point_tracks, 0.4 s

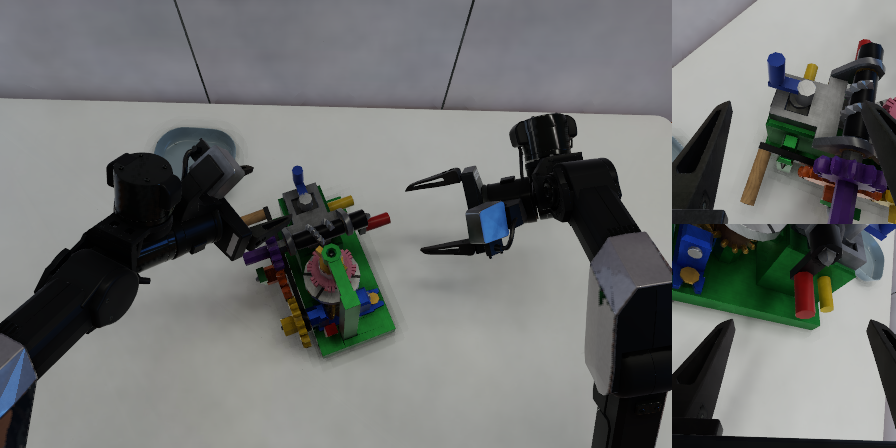R 118 -7 824, -92 17 36, -25 -95 -19, 84. L -92 -35 771, 69 -33 64, 63 72 -31, 83. Camera 894, 0 -38 -93
0: (515.0, 202.3, 0.782)
1: (432.2, 254.8, 0.834)
2: (415.0, 181.3, 0.815)
10: (181.0, 228.4, 0.694)
11: (287.4, 225.6, 0.755)
12: (239.0, 167.9, 0.787)

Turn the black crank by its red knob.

0: (544.1, 204.7, 0.741)
1: (450.6, 260.8, 0.784)
2: (439.5, 169.7, 0.777)
10: (140.1, 271.8, 0.672)
11: (260.4, 275.5, 0.713)
12: (214.3, 198.5, 0.753)
